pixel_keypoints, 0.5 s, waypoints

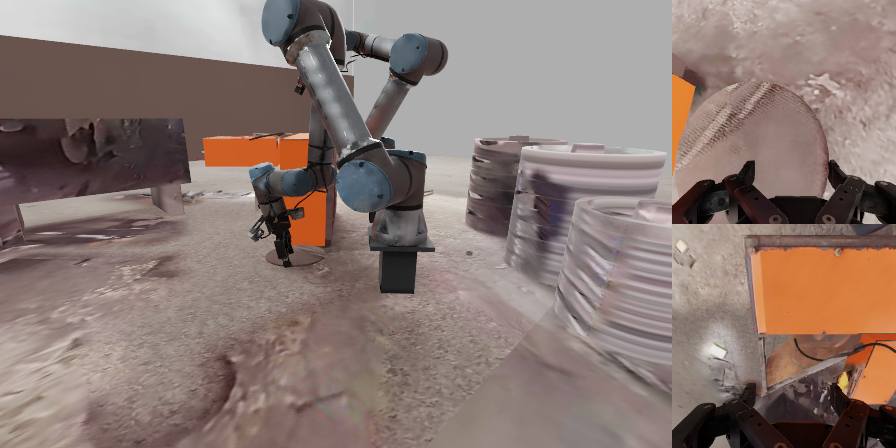R -168 -576 1460, -47 84 28, -5 29 -95, 88. L -153 119 1084, 21 90 38, 4 38 -93, 88. Camera 453, 0 -95 -30

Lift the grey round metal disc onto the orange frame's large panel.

L440503505452562505454540504
